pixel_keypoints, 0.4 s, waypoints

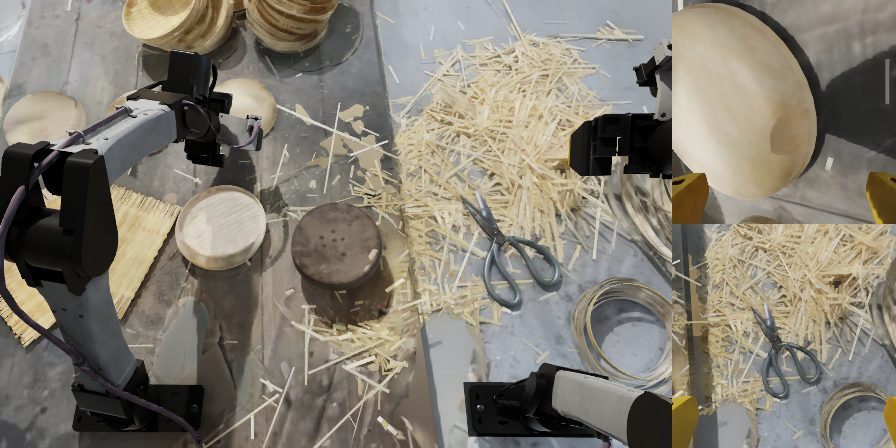R 347 -88 554, 1 -10 100, 100 -1 -1, 94. L -222 -179 896, 9 -8 99, -14 99 9, 79. Camera 801, -2 -40 -92

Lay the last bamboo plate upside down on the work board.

R860379500740391500835390500 L360321467381376473387292468
